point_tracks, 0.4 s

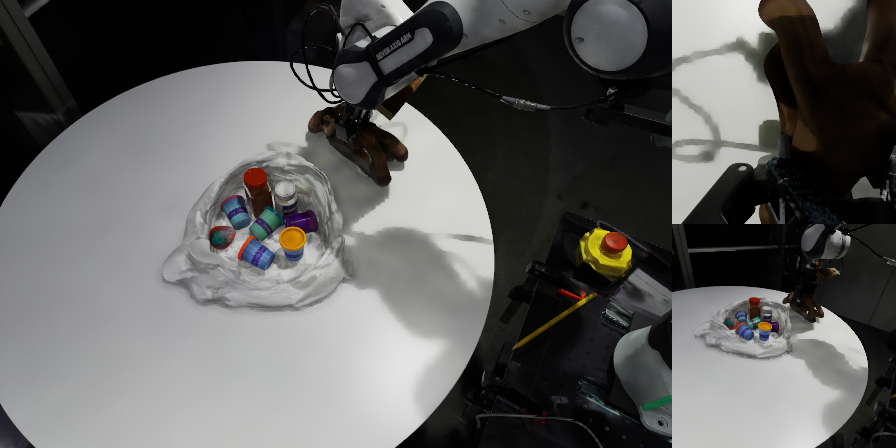R 44 -189 1082, -2 53 85, -55 70 -45, 54. Camera 866, 0 -55 -84
0: (360.2, 91.5, 0.980)
1: (366.1, 123.5, 1.099)
2: (347.4, 145.3, 1.065)

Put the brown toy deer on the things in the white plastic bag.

0: (363.9, 83.6, 0.957)
1: (365.8, 124.0, 1.065)
2: (357.1, 134.1, 1.049)
